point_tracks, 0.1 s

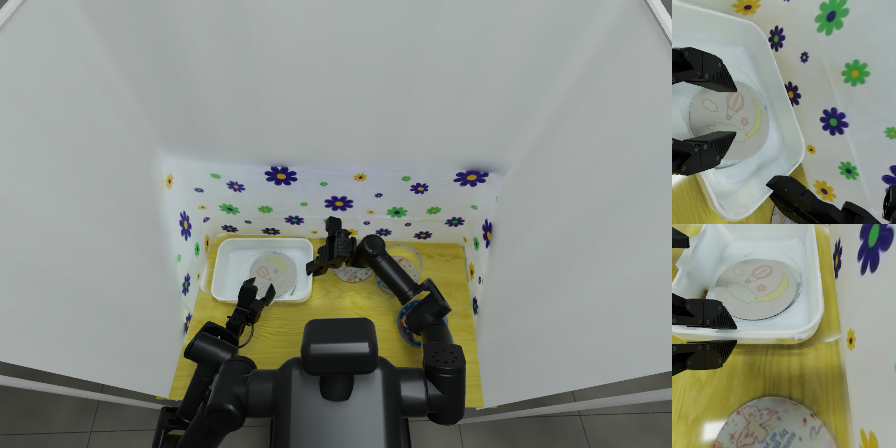R -87 175 1374, -46 44 77, 89 22 40, 14. L -256 209 1295, 9 -38 92, 93 36 5, 54. Camera 1349, -1 -49 -87
0: (326.6, 259.9, 1.281)
1: (307.8, 271.0, 1.367)
2: (316.4, 272.6, 1.381)
10: (251.3, 304.6, 1.185)
11: (271.8, 288.4, 1.297)
12: (251.6, 280.9, 1.293)

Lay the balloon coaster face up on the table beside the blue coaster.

0: (326.6, 259.9, 1.281)
1: (308.7, 271.2, 1.368)
2: (315.5, 272.4, 1.379)
10: (245.3, 304.4, 1.177)
11: (264.4, 287.6, 1.292)
12: (243.5, 280.2, 1.283)
